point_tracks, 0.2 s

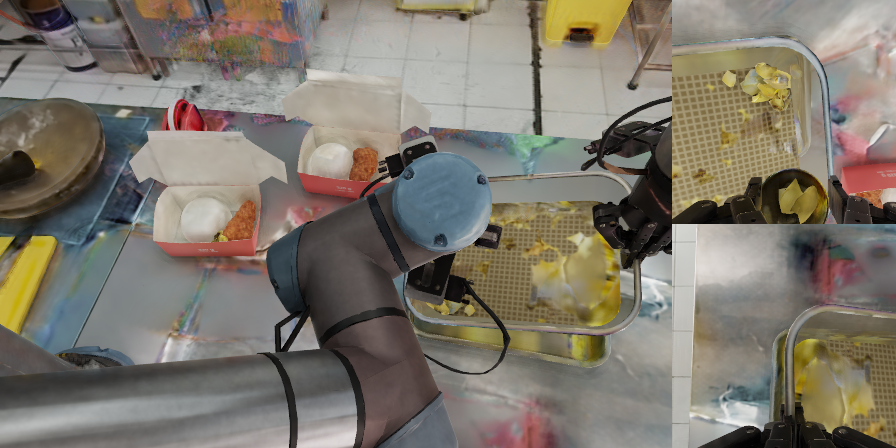R 361 39 606, 12 56 82, -97 -10 21, 4. L 143 9 681, 20 8 98, -95 -23 21, 56. Camera 769, -9 -54 -83
0: (674.0, 196.2, 0.508)
1: (641.3, 256.6, 0.604)
2: (620.1, 254.4, 0.609)
10: (440.3, 222.9, 0.564)
11: (412.7, 224.1, 0.689)
12: (467.8, 236.7, 0.672)

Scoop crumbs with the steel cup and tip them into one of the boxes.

0: (675.9, 196.6, 0.511)
1: (639.9, 257.6, 0.607)
2: (622.1, 255.6, 0.610)
10: (442.7, 226.8, 0.570)
11: (427.8, 229.9, 0.691)
12: (454.2, 236.0, 0.683)
